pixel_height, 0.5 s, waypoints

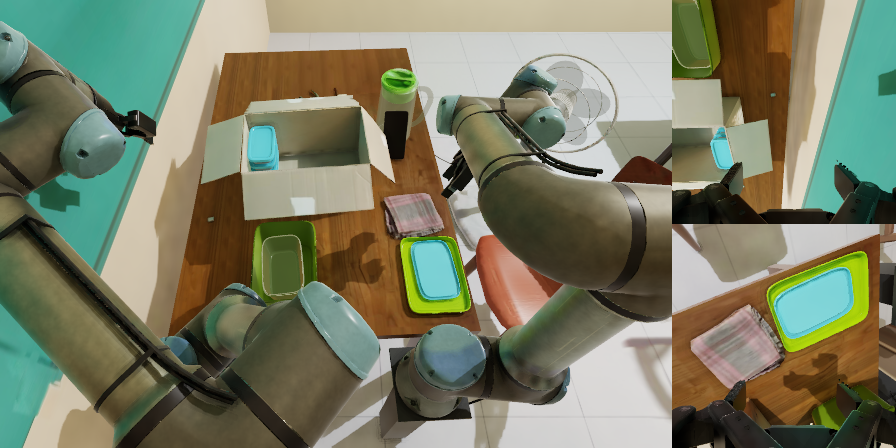R 274 752 628, -43 89 -17, -27 -30 -92, 88. L -399 514 547, -5 88 48, -100 -1 -8, 88. Camera 950, 0 83 56, 100 0 0

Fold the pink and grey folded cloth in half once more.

R449209096527465557500
